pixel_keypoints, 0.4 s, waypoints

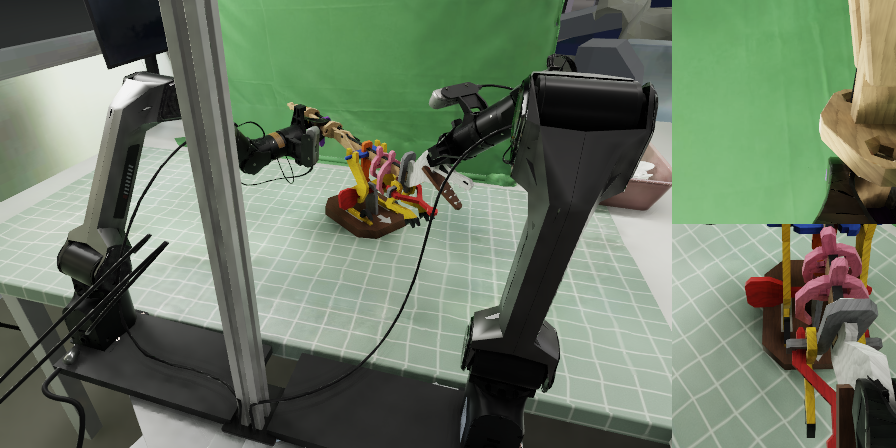R 181 -121 783, -45 24 86, 80 -32 50, 8. L -30 -231 1037, 74 -39 55, -4 79 61, 22. Camera 531, 0 -84 -54

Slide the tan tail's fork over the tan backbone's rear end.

R648360499595403501603399498 L447380501486365495487354509
